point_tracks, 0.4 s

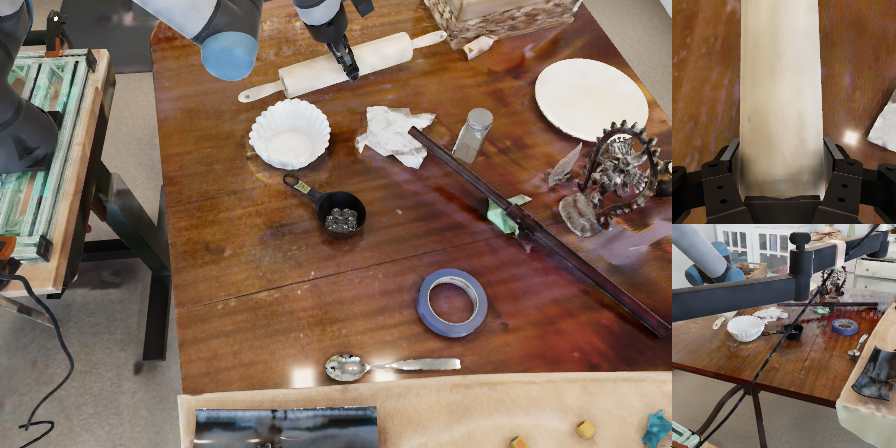R 22 -321 934, 31 32 90, 39 82 -42, 54. Camera 738, 0 -46 -89
0: (327.2, 22.0, 0.826)
1: (339.6, 52.0, 0.950)
2: (354.2, 76.8, 0.918)

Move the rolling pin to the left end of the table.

0: (327.4, 13.6, 0.811)
1: (344.2, 51.6, 0.925)
2: (351.1, 63.1, 0.911)
